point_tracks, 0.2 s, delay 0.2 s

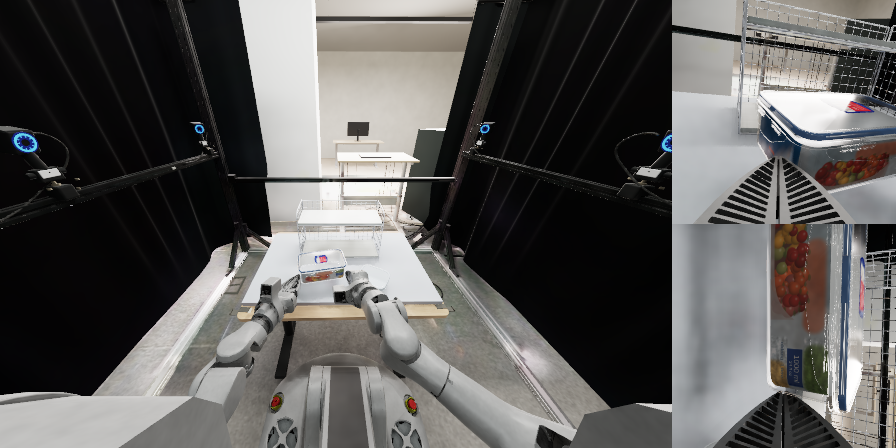R 49 206 771, -19 -3 98, -9 -99 -5, 0. L -149 213 742, 23 -26 94, 97 2 -23, 0. Base. Camera 621, 0 -87 -49
0: (356.7, 284.3, 0.654)
1: (348.1, 276.7, 0.772)
2: (347.7, 271.9, 0.771)
10: (283.0, 297.0, 0.629)
11: (300.5, 278.3, 0.739)
12: (295.8, 277.8, 0.744)
base: (0.000, 0.000, 0.000)

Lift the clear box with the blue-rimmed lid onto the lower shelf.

0: (352.6, 283.8, 0.644)
1: (343.4, 276.3, 0.761)
2: (342.9, 271.4, 0.760)
10: (285.6, 296.7, 0.623)
11: (303.5, 278.1, 0.733)
12: (298.8, 277.6, 0.738)
